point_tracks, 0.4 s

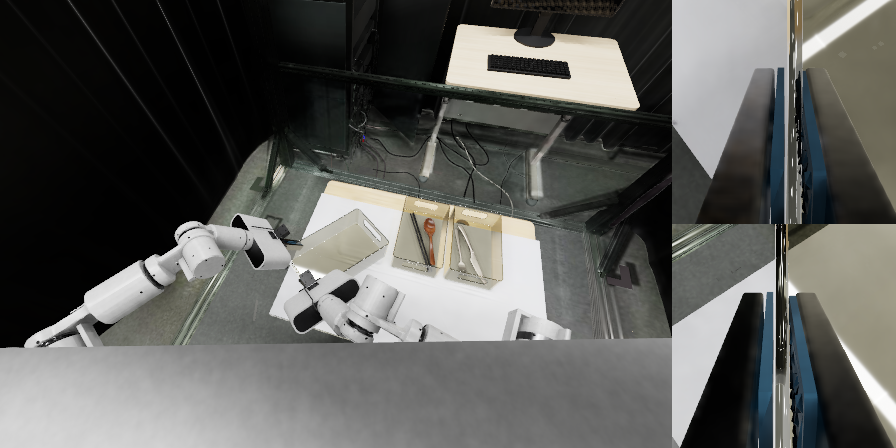R -84 153 770, -37 -9 92, 82 -49 29, 3. L -112 62 837, 56 13 82, 56 67 -48, 3. Base. Camera 887, -3 -56 -83
0: (318.8, 296.1, 0.660)
1: (300.5, 284.2, 0.767)
2: (308.0, 279.4, 0.774)
10: (265.7, 242.3, 0.738)
11: (299.2, 248.3, 0.831)
12: (295.2, 242.6, 0.842)
base: (0.000, 0.000, 0.000)

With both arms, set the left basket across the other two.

0: (318.7, 296.2, 0.660)
1: (301.0, 283.9, 0.768)
2: (307.5, 279.8, 0.773)
10: (265.7, 242.4, 0.738)
11: (298.9, 248.0, 0.832)
12: (295.4, 243.1, 0.841)
base: (0.007, 0.001, -0.029)
